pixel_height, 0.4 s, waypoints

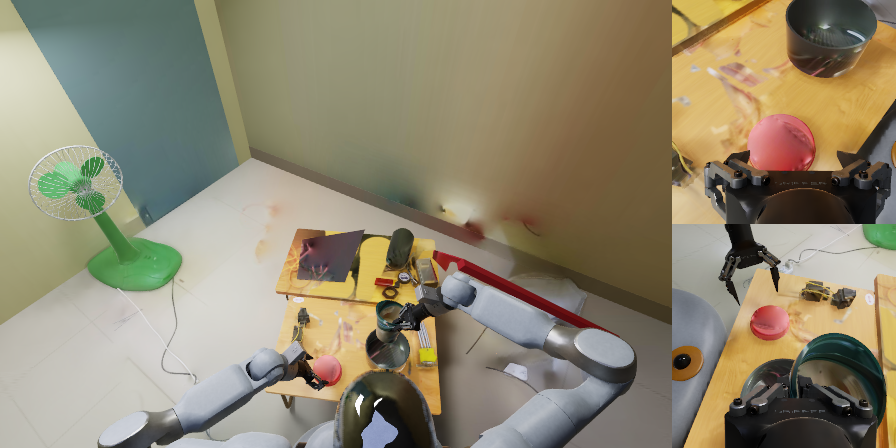R 152 1101 578, -58 81 2, -5 -6 100, 10. L -90 1240 500, 46 84 29, 56 -2 -83, 102. Camera 1321, -2 72 70, 100 3 0

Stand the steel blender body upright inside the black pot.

R395345206534470484490 L319367066495510514500
